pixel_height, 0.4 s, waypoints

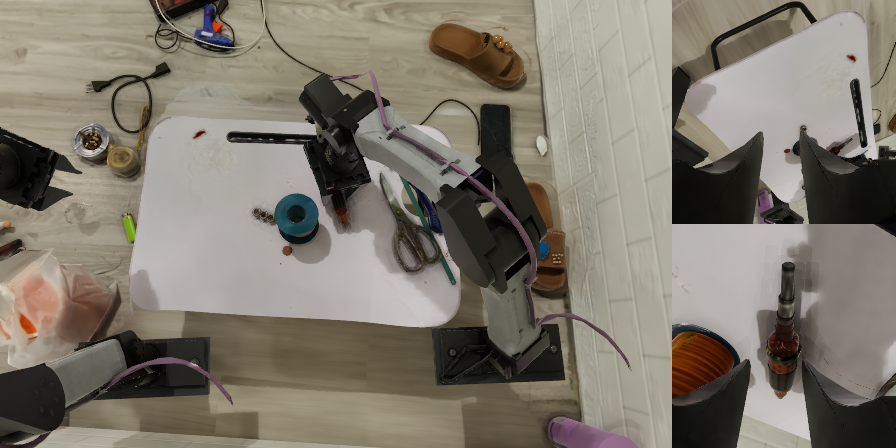R 12 852 239, -22 97 -6, 92 23 32, 44. L -373 649 201, -6 96 28, 40 -24 88, 30. Camera 874, 2 98 21, 100 -2 0

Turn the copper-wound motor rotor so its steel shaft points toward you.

R339200014497501497498 L065180226500500500501
